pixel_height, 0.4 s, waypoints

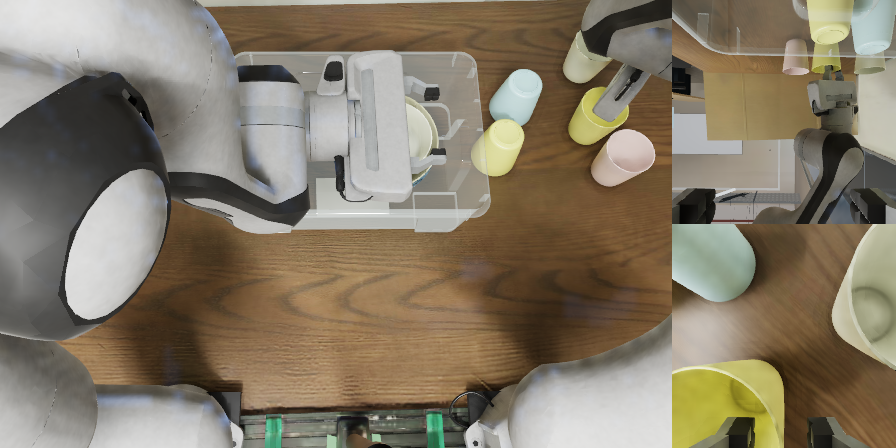R 473 813 503, -7 99 -10, 61 12 78, 29. L 132 636 349, 100 0 3, -3 0 100, 77. Camera 891, 1 95 32, 100 -1 0

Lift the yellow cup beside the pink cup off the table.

R614095078500500500471 L434124255500500500501
